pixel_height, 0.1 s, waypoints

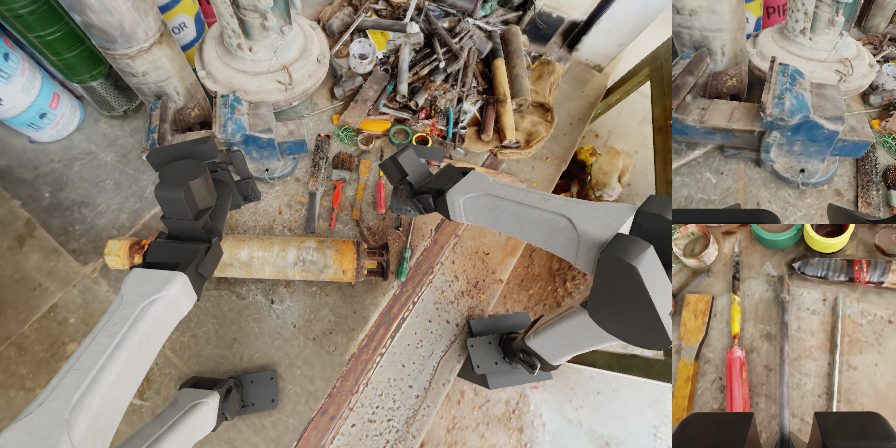R 158 629 281, 6 85 52, 99 2 -15, 7. L -211 496 279, -13 43 89, 98 -10 19, 74. Camera 663, 0 94 35, 100 0 0

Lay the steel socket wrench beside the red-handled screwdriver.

R397212021497500499493 L233182167500501500499
